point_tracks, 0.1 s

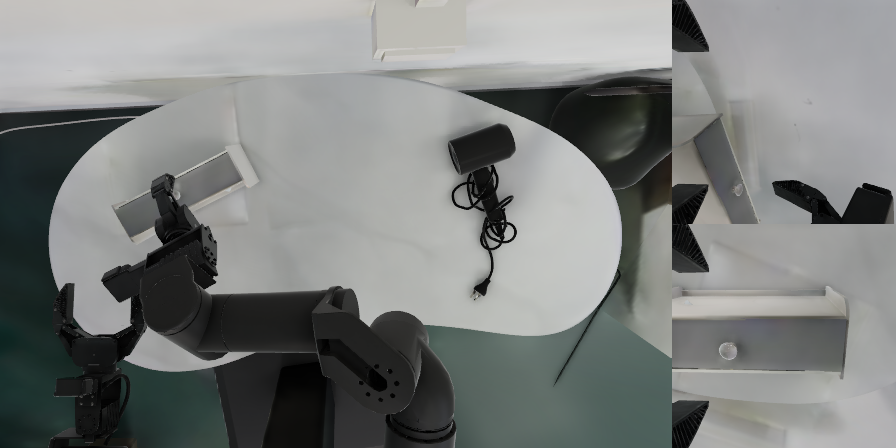R -270 -42 1008, -20 -42 89, -43 -77 -46, 105. L -406 86 991, 0 -100 9, 100 1 3, 108. Camera 1166, -1 17 -99
0: (180.8, 229.0, 0.901)
1: (203.1, 227.3, 1.037)
2: (163.8, 171.3, 0.979)
10: (100.5, 342.9, 0.980)
11: (140.2, 273.2, 0.993)
12: (65.9, 273.0, 0.988)

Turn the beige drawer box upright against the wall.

0: (179.5, 231.1, 0.902)
1: (201.3, 229.9, 1.037)
2: (161.5, 174.1, 0.979)
